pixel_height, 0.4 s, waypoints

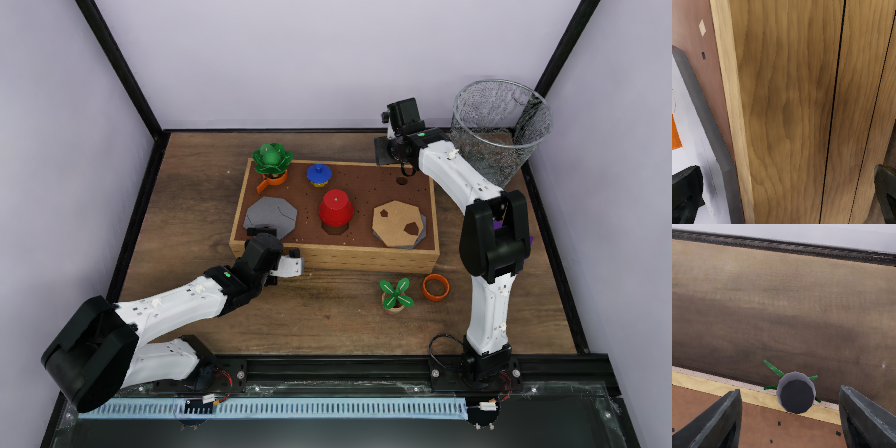R 135 768 699, -13 75 64, 98 2 18, 50. L -168 849 459, 4 63 78, -4 78 -63, 91. Camera 938, 0 85 53, 100 0 0

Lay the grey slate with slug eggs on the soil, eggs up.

R388156139496503497501 L268261075498501500501
